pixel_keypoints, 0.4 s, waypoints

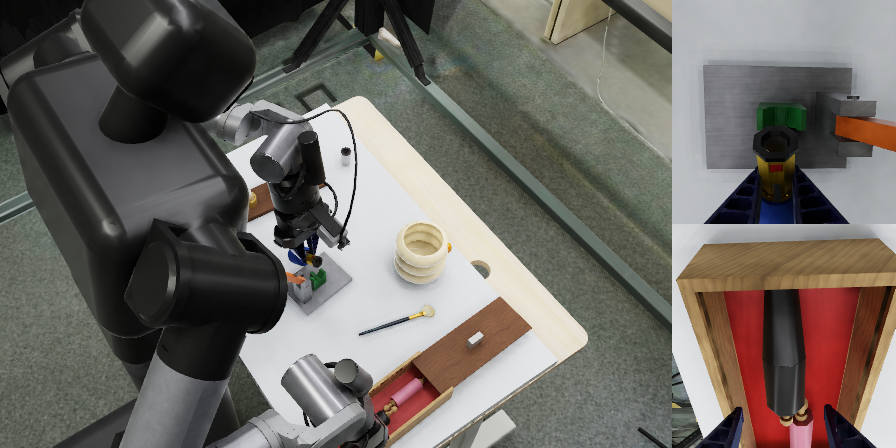R 59 347 1344, 22 40 89, -62 -65 44, 48. L -54 64 1518, 16 73 66, -71 55 -44, 20. Camera 1369, 0 -56 -83

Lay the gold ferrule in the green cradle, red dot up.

R520777500545816501522775499 L463483501471557502478549496
